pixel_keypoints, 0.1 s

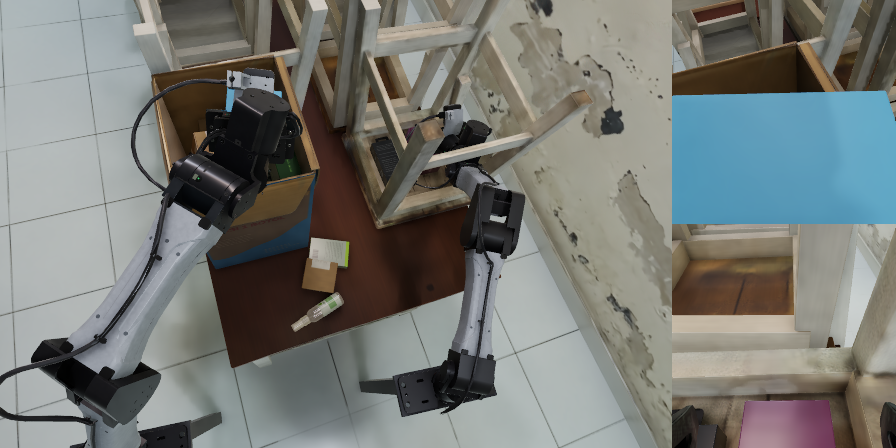R 277 -284 1161, -32 -68 66, 95 -23 23, 90. L -133 -171 656, -9 -60 80, 99 4 15, 83. Camera 1082, 11 -37 -92

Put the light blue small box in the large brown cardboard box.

R616388500577360499613349501 L405375551438335546379330545
